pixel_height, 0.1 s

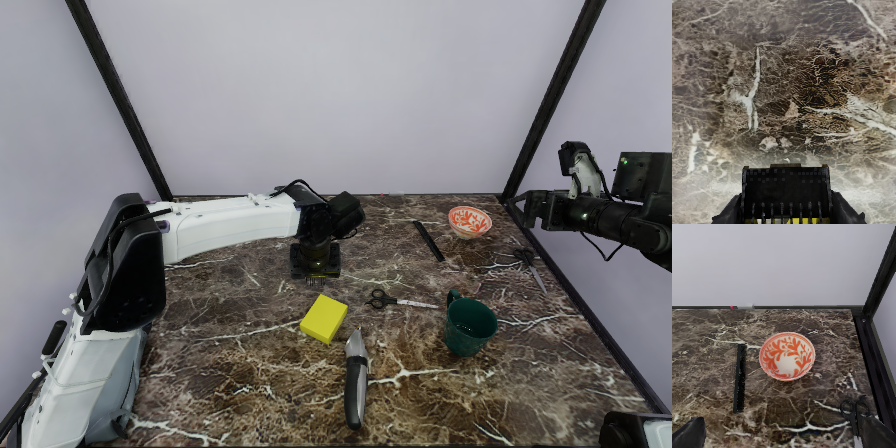R 391 346 466, -12 44 89, 99 8 9, 91. L -51 519 439, -6 94 33, 100 4 6, 48. Camera 581, -1 65 76, 100 1 0

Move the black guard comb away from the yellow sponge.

R537203235 L329265073501504496487
